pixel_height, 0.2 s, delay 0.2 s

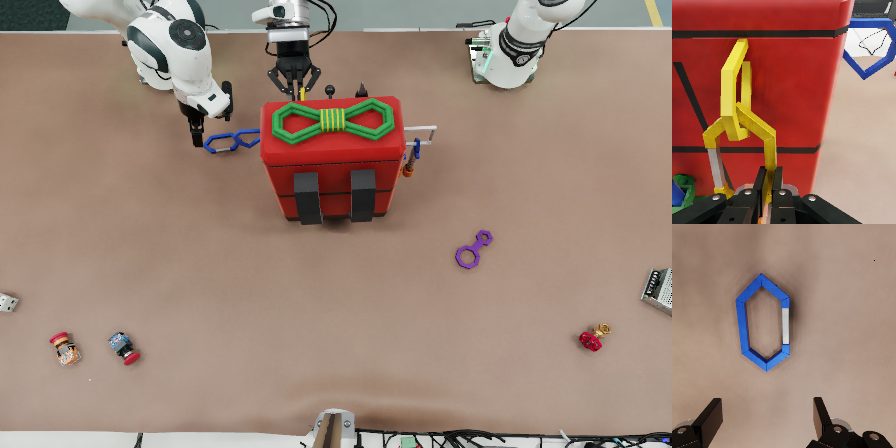R -399 953 608, -25 97 -4, 16 0 -99, 78. L -108 812 591, 4 57 -82, -100 -1 -5, 9. Camera 1039, -2 94 33, 100 2 0

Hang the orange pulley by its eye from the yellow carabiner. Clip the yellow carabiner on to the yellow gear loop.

R198133086500500500501 L296110222487499500491
